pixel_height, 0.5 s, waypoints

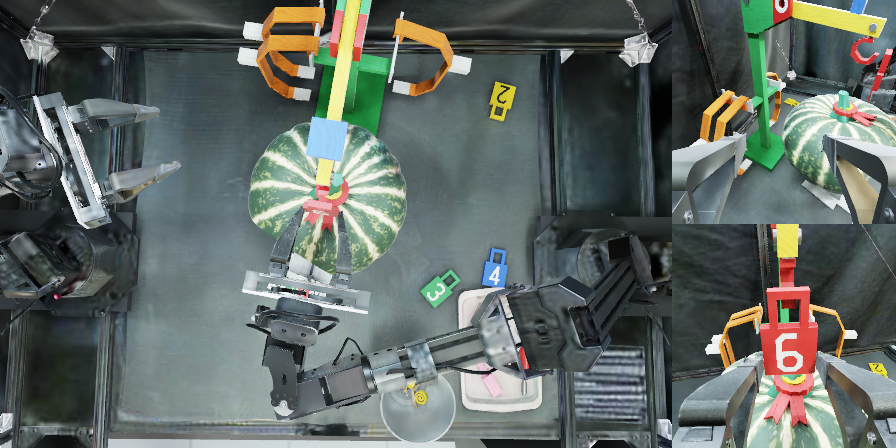R -20 546 56, 17 0 99, 99 1 -17, 41. L -212 520 148, 89 27 35, 37 0 -93, 62. Camera 853, 0 100 9, 100 0 0

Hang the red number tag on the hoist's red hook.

R324205310500500501489 L161139334500500500501
